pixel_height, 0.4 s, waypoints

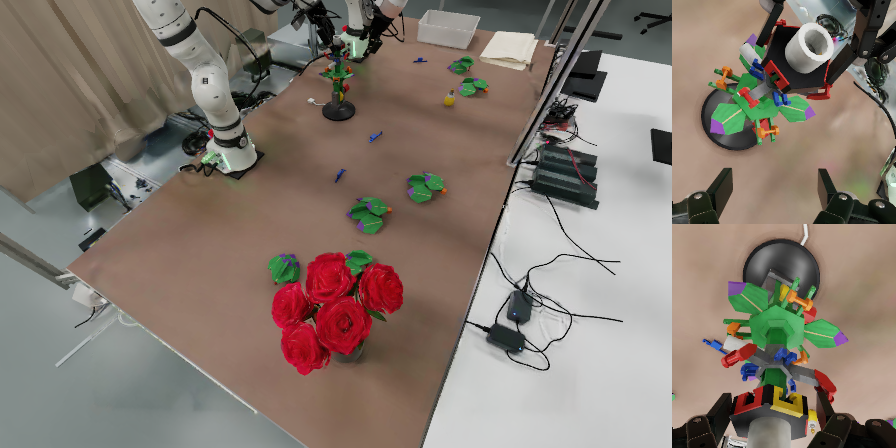R -19 570 1325, 50 86 -8, 12 2 99, 74. L 95 575 1325, -43 84 33, -16 -43 89, 73. Camera 866, -2 80 60, 100 3 0

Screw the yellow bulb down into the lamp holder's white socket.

R336046298501500500501 L364047291500500500500
